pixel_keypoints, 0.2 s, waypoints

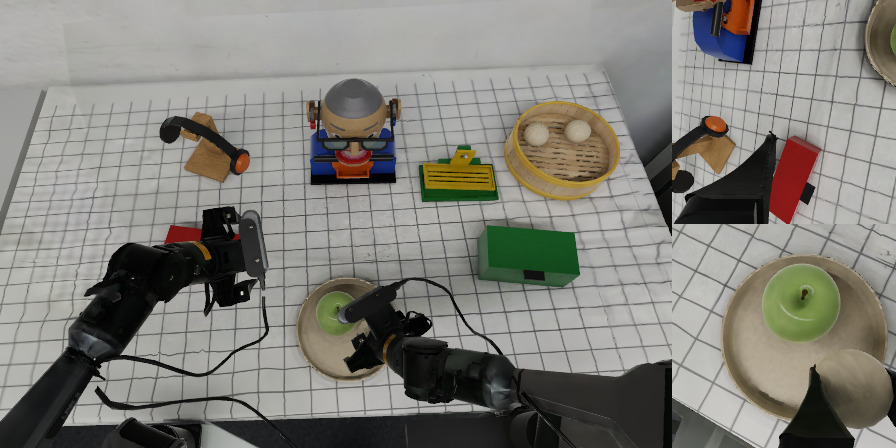R 64 185 760, -21 5 98, 86 -46 20, 42. L -148 45 721, 29 -5 96, 17 99 0, 93. Camera 857, -3 -44 -90

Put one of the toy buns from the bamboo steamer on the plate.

R554690506517679506544653504 L366556500415594500403488500
